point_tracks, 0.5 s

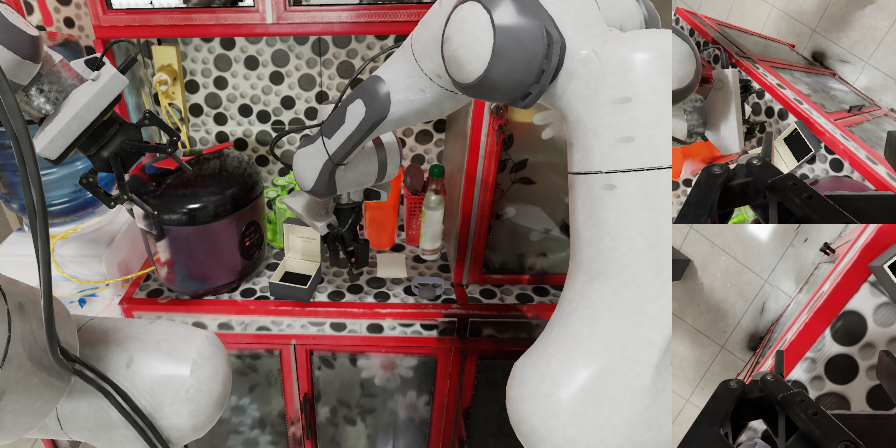R 16 95 1038, 3 89 45, -53 -37 76, 69. L -247 -49 768, 63 62 47, -68 73 -5, 80. Camera 714, -3 -85 -53
0: (343.0, 217.9, 0.983)
1: (356.6, 281.4, 1.004)
2: (332.6, 261.8, 1.072)
10: (102.5, 135.2, 0.712)
11: (146.8, 216.0, 0.766)
12: (193.6, 167.1, 0.770)

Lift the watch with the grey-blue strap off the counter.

0: (384.3, 219.9, 0.978)
1: (389.4, 283.8, 1.002)
2: (375.8, 260.9, 1.072)
10: (100.8, 147.4, 0.734)
11: (157.4, 220.4, 0.765)
12: (192.5, 167.9, 0.780)
